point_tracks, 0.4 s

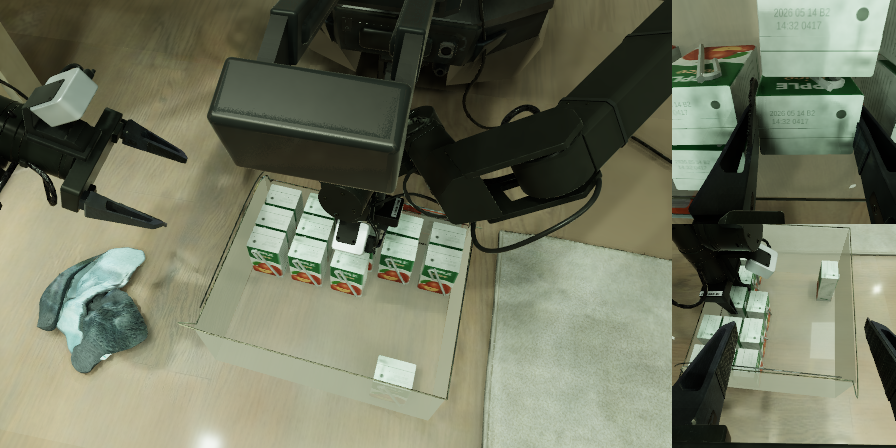R -184 -39 545, 90 35 26, -18 84 -51, 80. L 38 18 792, -2 65 76, -96 -23 17, 51. Camera 768, 0 -52 -86
0: (44.4, 142.4, 0.514)
1: (178.5, 150.9, 0.570)
2: (145.2, 226.6, 0.520)
10: (366.2, 180.5, 0.701)
11: (339.0, 230.7, 0.798)
12: (383.2, 241.3, 0.786)

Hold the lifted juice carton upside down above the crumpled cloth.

0: (44.5, 142.5, 0.514)
1: (178.6, 150.8, 0.570)
2: (145.2, 226.6, 0.520)
10: (377.7, 141.4, 0.613)
11: (340.8, 200.3, 0.708)
12: (377.7, 214.9, 0.701)
